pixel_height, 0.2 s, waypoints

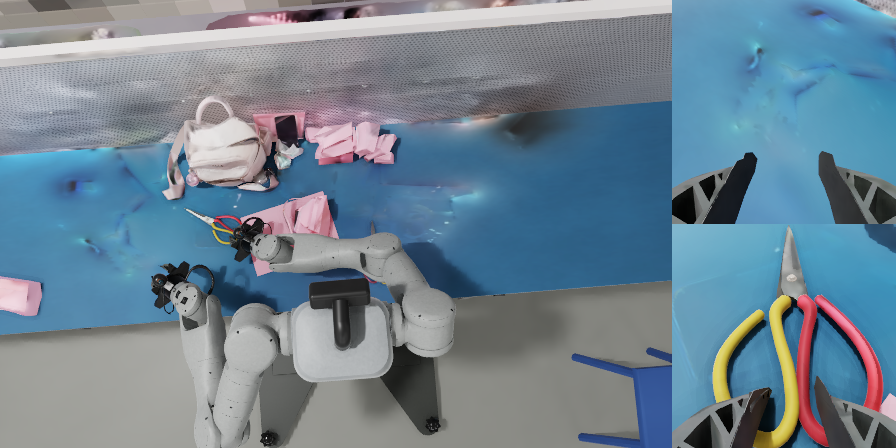R -367 1603 317, -67 65 35, 47 1 88, 31. L -564 1485 171, -69 59 41, 51 0 86, 42. Camera 1615, -2 98 21, 100 2 0

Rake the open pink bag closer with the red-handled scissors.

R232232036500500500499 L157273130500500500499
